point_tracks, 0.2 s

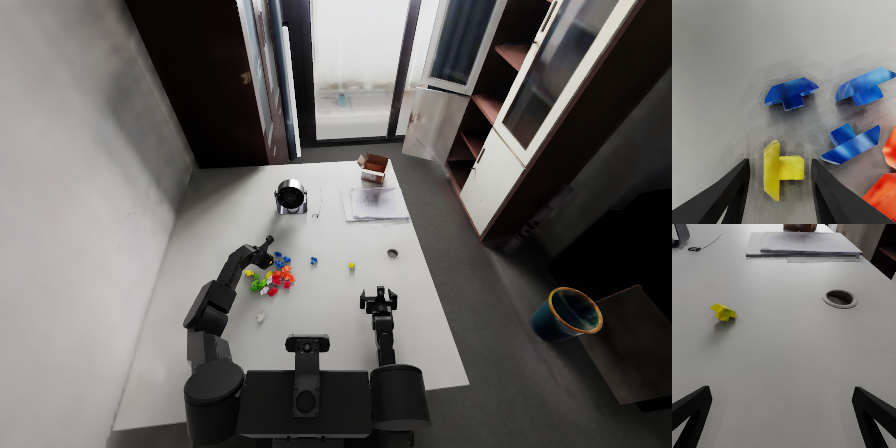R 168 280 1190, -1 -49 87, 100 -2 0, 99. L -312 168 1324, 26 28 92, 80 47 -37, 43. Camera 1158, 1 -63 -77
0: (380.7, 313.9, 1.086)
1: (362.1, 292.0, 1.190)
2: (390.9, 291.4, 1.190)
10: (254.7, 255.8, 1.214)
11: (273.3, 264.1, 1.313)
12: (263.5, 257.0, 1.336)

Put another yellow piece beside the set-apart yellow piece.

10: (254.9, 256.1, 1.217)
11: (273.5, 264.4, 1.316)
12: (263.5, 257.1, 1.340)
